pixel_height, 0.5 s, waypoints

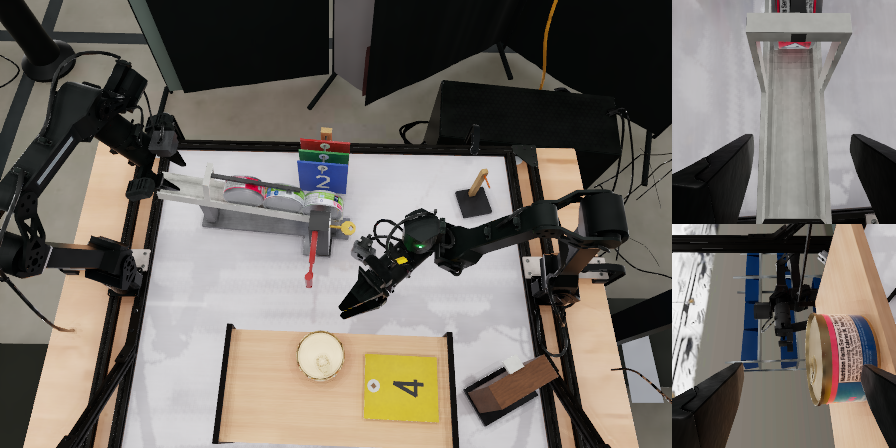R 31 852 208, -75 6 -66, 5 100 3, 63. L -304 860 482, 46 88 -6, -8 -2 -100, 50. Camera 1066, 1 92 40, 100 -1 0

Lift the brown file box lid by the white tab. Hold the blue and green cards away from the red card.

R364311220505507494501 L170167236500500500499
